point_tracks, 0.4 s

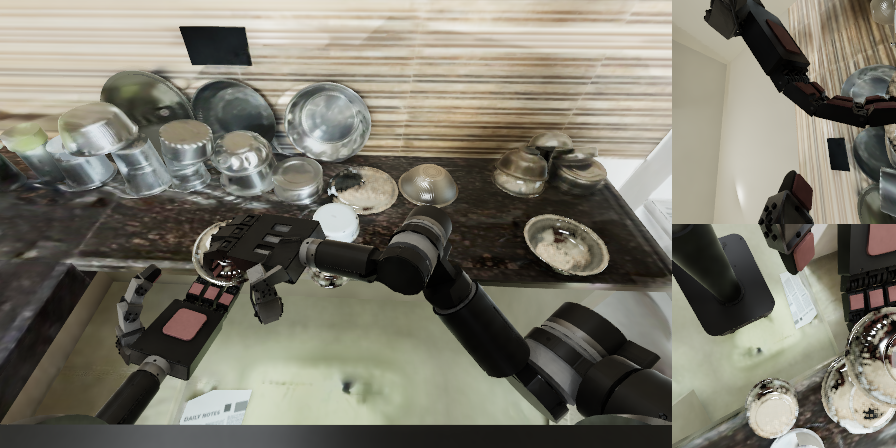R -136 142 615, -71 70 8, -18 -29 94, 116, tips -34 85 168, 65 207 224, 71 230 194, 65 251 165. L -295 78 599, -57 -76 30, -78 39 -50, 117, tips -33 -91 164, 62 -217 210, 54 -242 184, 58 -260 151. Base. Camera 685, -1 -66 -75
0: (308.8, 254.3, 0.606)
1: (263.9, 317.6, 0.551)
2: (266.2, 281.6, 0.680)
3: (-0.034, 0.085, 0.168)
4: (0.065, 0.207, 0.224)
5: (0.071, 0.230, 0.194)
6: (0.065, 0.251, 0.165)
10: (207.3, 320.5, 0.563)
11: (138.6, 283.3, 0.565)
12: (213.9, 250.1, 0.633)
13: (-0.033, -0.091, 0.164)
14: (0.062, -0.217, 0.210)
15: (0.054, -0.242, 0.184)
16: (0.058, -0.260, 0.151)
base: (0.000, 0.000, 0.000)

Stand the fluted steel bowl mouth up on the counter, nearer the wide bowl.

0: (314.7, 258.9, 0.599)
1: (263.4, 318.3, 0.545)
2: (269.3, 282.1, 0.674)
5: (0.071, 0.230, 0.195)
6: (0.064, 0.251, 0.165)
10: (211.2, 319.8, 0.567)
11: (146.6, 273.1, 0.558)
12: (224.2, 248.0, 0.631)
16: (0.057, -0.260, 0.151)
